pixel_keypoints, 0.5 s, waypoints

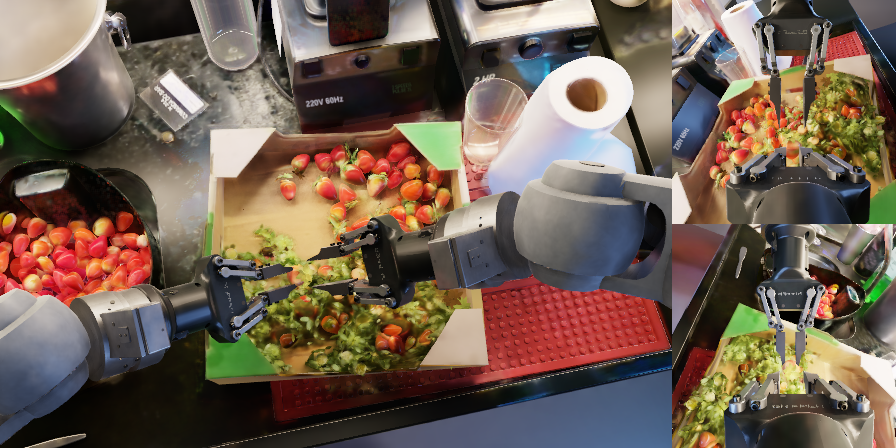R -21 55 662, -73 17 67, -23 -97 0, 28. L -48 61 687, 71 -17 69, 23 97 0, 15. Camera 755, -1 -35 -94

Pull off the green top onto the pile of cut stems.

R556554520477594518471556518 L370618500461597501455559501
